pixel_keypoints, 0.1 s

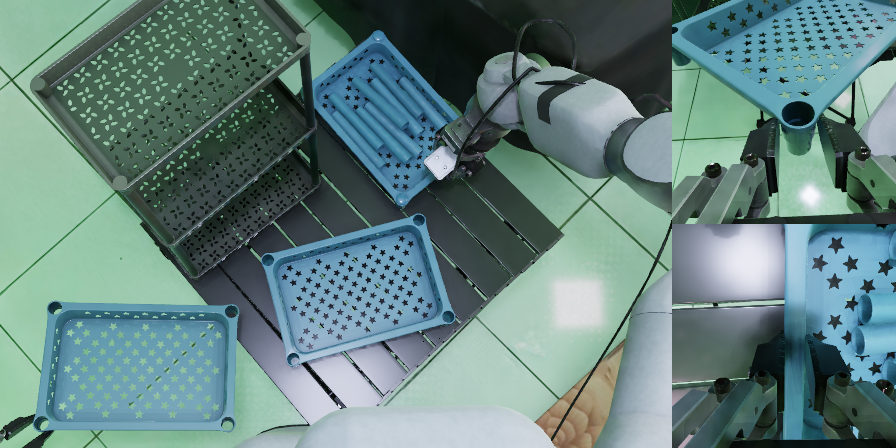R 176 -89 1369, -22 29 93, -63 -77 9, 15. L -411 282 1114, 55 -37 75, 71 69 -18, 24. Camera 1340, 0 -24 -97

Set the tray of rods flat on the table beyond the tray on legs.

R627385500612443499591406501 L139868500214807502205791498
